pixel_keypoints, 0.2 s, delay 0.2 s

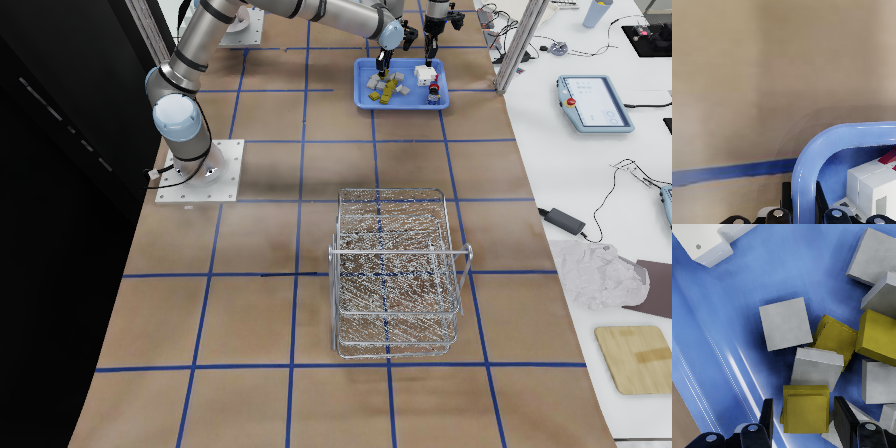R 178 -572 1417, 0 49 87, -42 79 -44, 45. L 350 -613 1455, 0 70 71, -2 71 -70, 16. Camera 988, -1 -49 -87

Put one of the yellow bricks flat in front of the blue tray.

R551224495550263491547272499 L597210500592262504590258496
